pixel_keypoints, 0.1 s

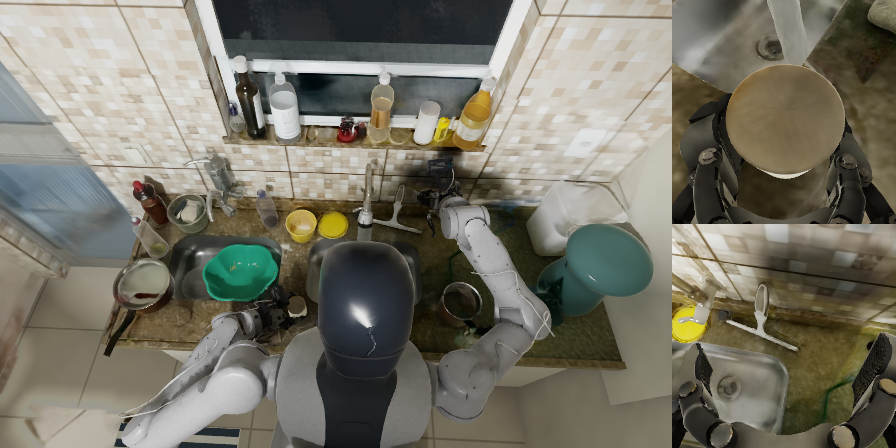R 293 -103 1168, -9 -41 91, 99 -11 5, 121. L -121 278 1288, 82 -18 54, 47 76 -46, 67. Camera 1286, 0 -51 -86

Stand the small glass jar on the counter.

L431641500469639502460610498
